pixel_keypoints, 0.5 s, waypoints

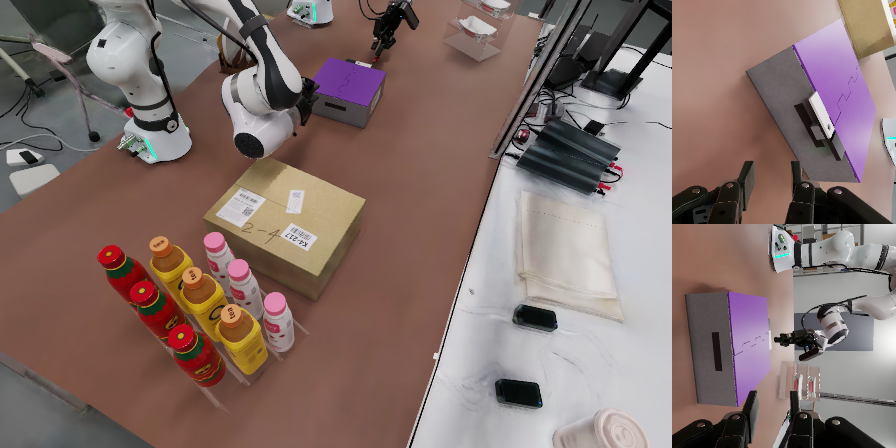R -61 -376 1030, 33 -61 72, 13 -73 -67, 30. L 161 -698 1446, -46 89 2, -55 -26 -79, 31. Camera 841, 6 -59 -80

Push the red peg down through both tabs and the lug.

R462327500478318503479289497 L557196535536226544548240529
